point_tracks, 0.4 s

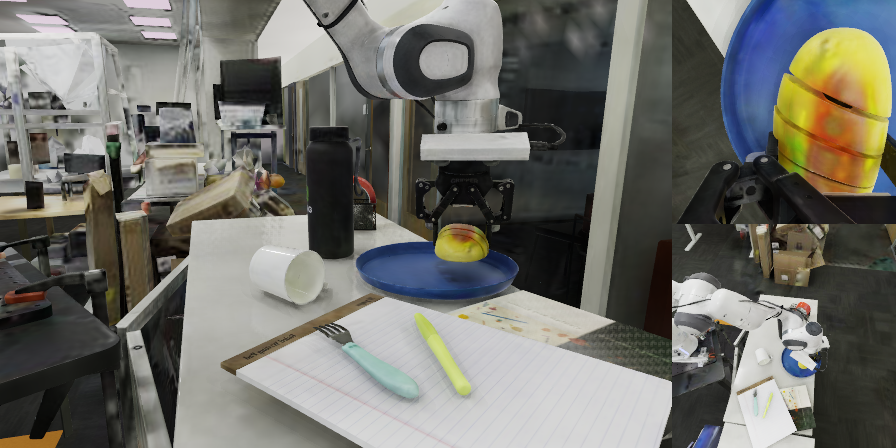R 196 30 733, 4 96 29, -97 -3 24, 74. Camera 238, 0 -98 -22
0: (464.5, 167.0, 0.698)
1: (493.1, 244.7, 0.721)
2: (430.7, 242.0, 0.744)

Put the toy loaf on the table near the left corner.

0: (459.5, 156.3, 0.694)
1: (472.8, 234.8, 0.721)
2: (437.1, 232.7, 0.734)
